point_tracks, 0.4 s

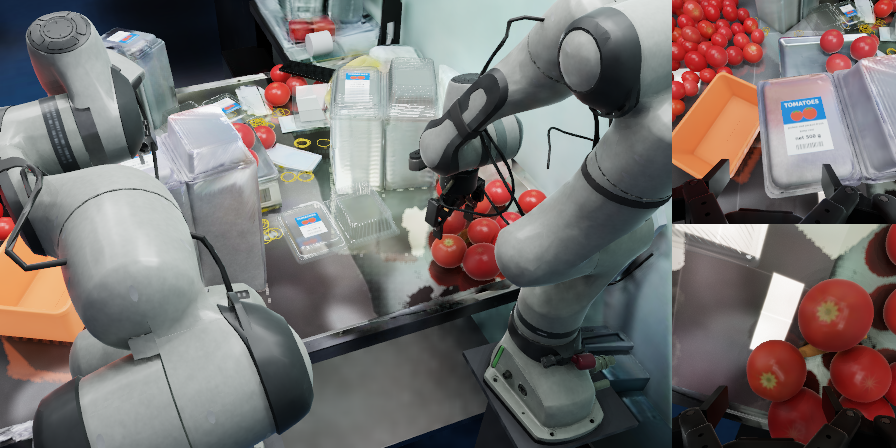R 252 10 1334, 3 78 63, 79 -40 46, 88. L -366 -99 1020, -15 33 93, 96 -20 22, 88. Camera 1007, 0 -74 -68
0: (458.0, 183.2, 1.258)
1: (434.6, 239.0, 1.309)
2: (470.1, 218.7, 1.359)
10: (98.6, 129.9, 0.908)
11: (147.5, 158.5, 1.032)
12: (79.6, 169.9, 1.008)

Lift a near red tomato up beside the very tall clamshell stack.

0: (454.4, 200.8, 1.286)
1: (431.6, 254.8, 1.337)
2: (466.6, 234.3, 1.386)
10: (98.6, 129.9, 0.908)
11: (147.5, 158.5, 1.032)
12: (79.5, 169.9, 1.008)
